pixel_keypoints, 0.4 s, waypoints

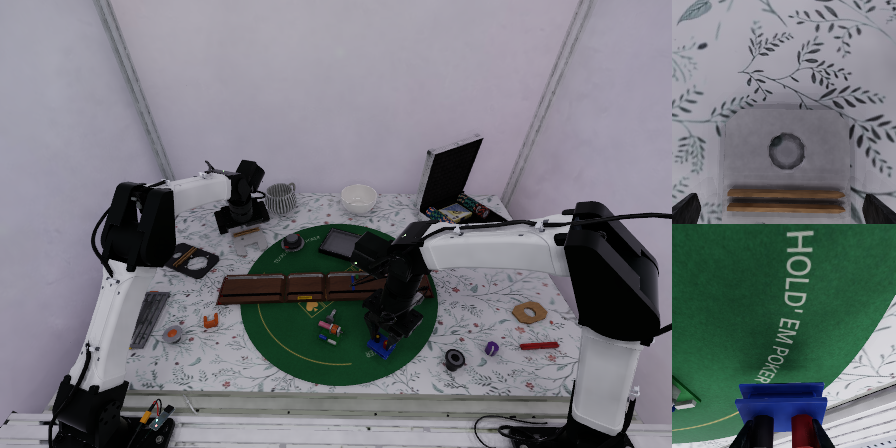R 94 237 643, -17 86 49, 75 43 -50, 33. L -278 2 952, -21 37 91, 91 -27 32, 94. Camera 655, 0 -76 -65

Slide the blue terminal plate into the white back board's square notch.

R561609501537663497555683505 L407480517430495516389512515
